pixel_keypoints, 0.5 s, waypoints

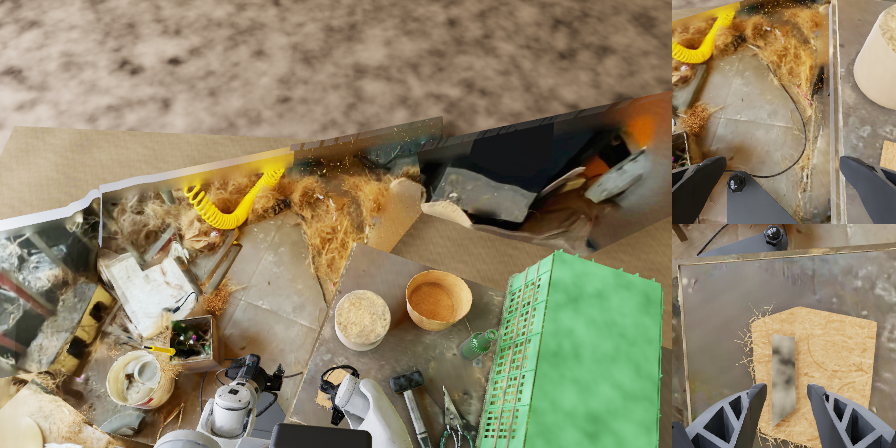R 11 509 1297, -21 36 91, 42 -80 42, 32. L -199 384 1224, 15 -13 98, 97 22 -12, 82. Camera 1447, 2 -46 -89

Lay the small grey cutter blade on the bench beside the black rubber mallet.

R513763530500774529505753526
